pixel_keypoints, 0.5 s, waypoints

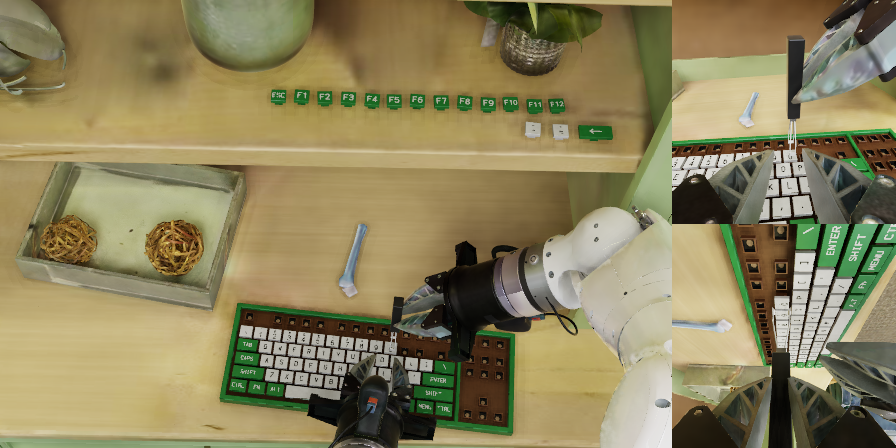R 79 111 1203, -73 28 62, -12 85 -52, 15. L 58 175 1211, 18 -55 82, 98 18 -9, 23. Camera 1196, 2 -53 -85

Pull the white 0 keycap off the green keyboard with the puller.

R644601500564624497563646503 L537825525565733527535725527
